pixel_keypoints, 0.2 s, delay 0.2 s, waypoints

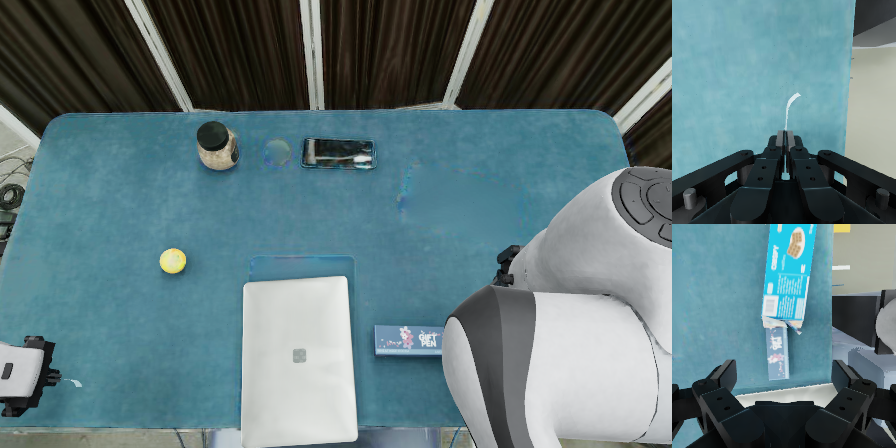R 217 126 569, 2 42 91, -7 91 -42, 85. L -503 270 761, 1 39 92, -4 92 -39, 2. Camera 876, -2 -39 -92

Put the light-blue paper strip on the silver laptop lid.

L167722493216736495219721493
